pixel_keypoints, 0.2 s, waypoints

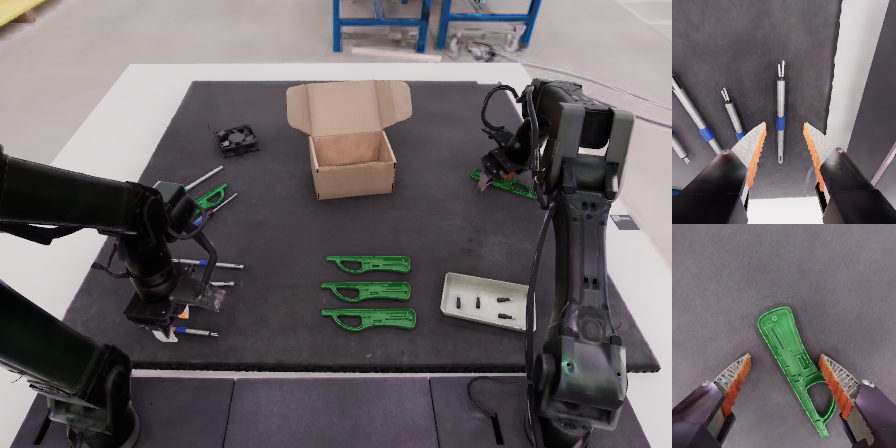R 363 -100 982, -17 52 84, 86 -33 38, 78. L -256 157 693, 1 73 68, -14 68 -72, 41. Camera 623, -1 -73 -69

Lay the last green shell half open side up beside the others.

R691381505646443506679423506 L319573500334669503347625498
